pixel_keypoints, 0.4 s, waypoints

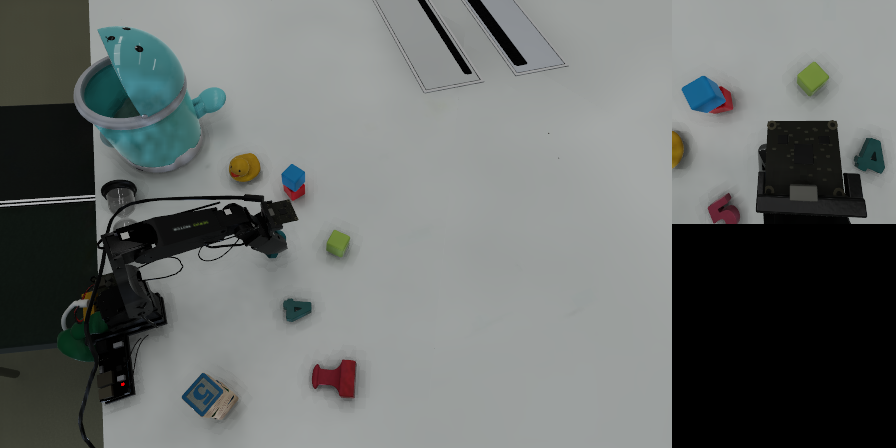R -80 14 530, 32 24 92, 40 84 -36, 25. Camera 523, 6 -47 -88

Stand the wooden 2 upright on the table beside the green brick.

R379509512447511484452530502
